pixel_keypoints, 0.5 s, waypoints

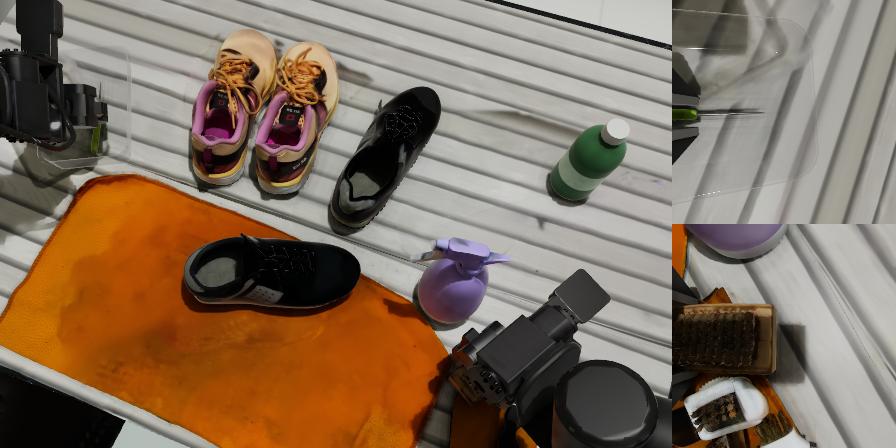R 184 192 779, 0 34 94, 62 74 -27, 46. L -360 -161 898, -1 -8 100, 100 -2 1, 17. Camera 826, 0 -34 -94

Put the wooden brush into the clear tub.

R671713469640720466652740481 L212309474274323477228325477
